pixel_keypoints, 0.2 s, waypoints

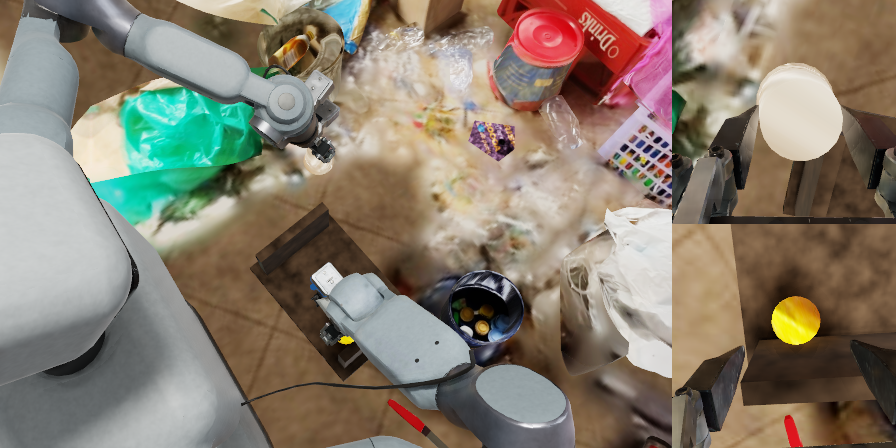R 18 204 1199, -5 27 96, 77 -61 21, 71. L -38 -150 1224, 15 13 98, 79 58 -20, 52. Camera 1371, 0 -33 -95

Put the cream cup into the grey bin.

R511636507490670505526625506 L472284526492324526472303522
